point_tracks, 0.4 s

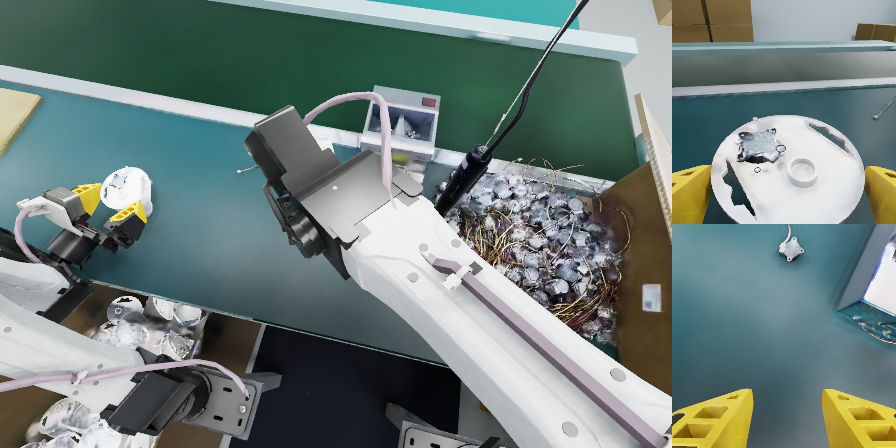R -25 -12 478, -9 -2 100, 98 -20 9, 40. L -413 -48 607, 41 -80 43, 91 36 -20, 86. Camera 596, -1 -41 -91
0: (324.0, 216.1, 0.359)
1: (299.6, 220.3, 0.476)
2: (339.1, 212.2, 0.481)
10: (67.5, 251.6, 0.555)
11: (139.1, 208.3, 0.597)
12: (95.5, 188.7, 0.618)

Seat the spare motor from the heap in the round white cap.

0: (323.9, 216.1, 0.360)
1: (299.6, 220.5, 0.476)
2: (339.1, 212.4, 0.482)
10: (65.2, 251.7, 0.559)
11: (134.3, 207.1, 0.603)
12: (92.8, 189.9, 0.622)
